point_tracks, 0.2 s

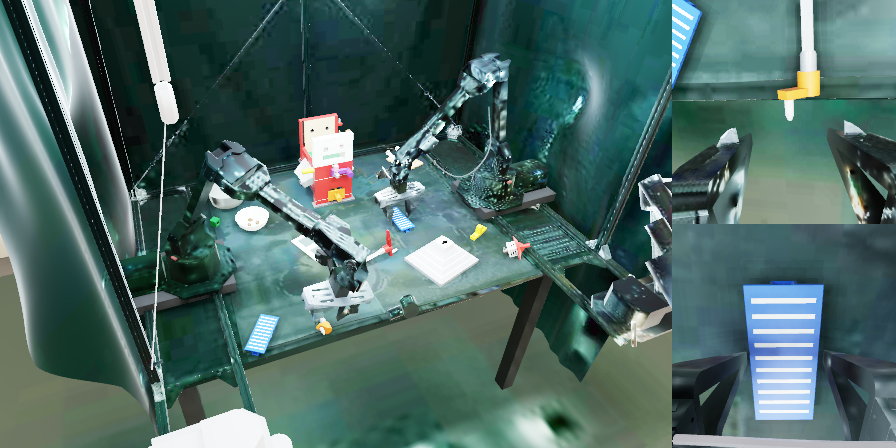R 192 -19 1509, 0 78 62, 91 -26 33, 54. L -16 212 1108, -28 67 69, 91 -5 42, 54. Camera 936, 0 -78 -62
0: (402.1, 185.2, 1.434)
1: (388.2, 220.9, 1.497)
2: (409.2, 214.7, 1.521)
10: (344.2, 287.5, 1.026)
11: (343.5, 316.4, 1.124)
12: (313.4, 320.8, 1.093)

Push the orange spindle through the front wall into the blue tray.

0: (402.1, 185.2, 1.434)
1: (394.0, 219.2, 1.503)
2: (403.7, 216.3, 1.515)
10: (344.2, 287.5, 1.026)
11: (343.7, 316.4, 1.124)
12: (313.2, 320.8, 1.092)
